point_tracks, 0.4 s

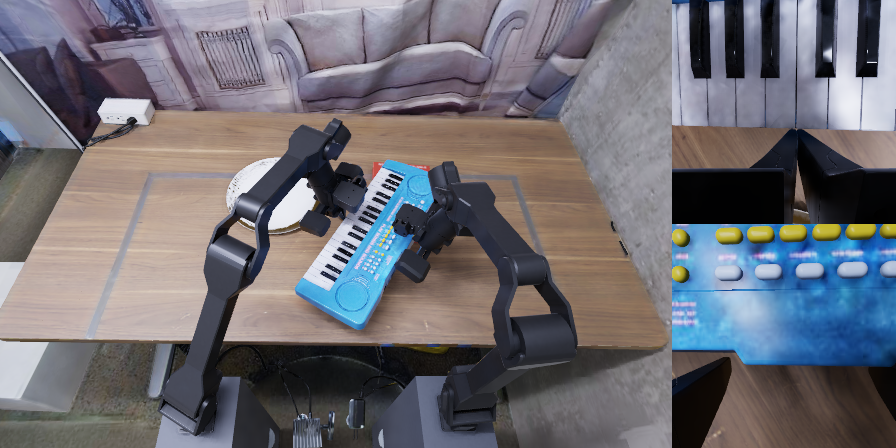R 168 66 846, -28 44 85, 52 -68 52, 86. L 13 -18 894, 31 56 77, -50 78 -37, 0. Camera 822, 3 -56 -83
0: (439.5, 230.6, 0.743)
1: (401.6, 271.4, 0.818)
2: (421.5, 237.1, 0.873)
10: (324.3, 183.5, 0.802)
11: (339.3, 219.8, 0.890)
12: (343.6, 213.2, 0.898)

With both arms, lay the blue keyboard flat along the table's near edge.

0: (429.8, 238.1, 0.728)
1: (389.7, 275.6, 0.807)
2: (414.7, 242.6, 0.859)
10: (323.5, 185.3, 0.797)
11: (338.9, 223.1, 0.882)
12: (344.0, 216.9, 0.888)
